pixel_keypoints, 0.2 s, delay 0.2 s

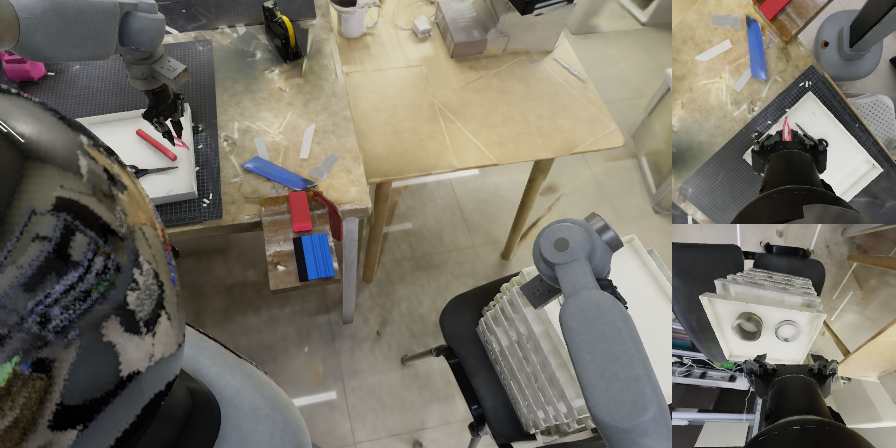R 464 103 932, 51 20 83, -44 -77 46, 101. L -351 -184 1144, 0 53 85, -54 71 -45, 19. Camera 950, 0 -52 -86

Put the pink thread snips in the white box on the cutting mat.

R750573500781630499734544501 L301312503317376507323367500
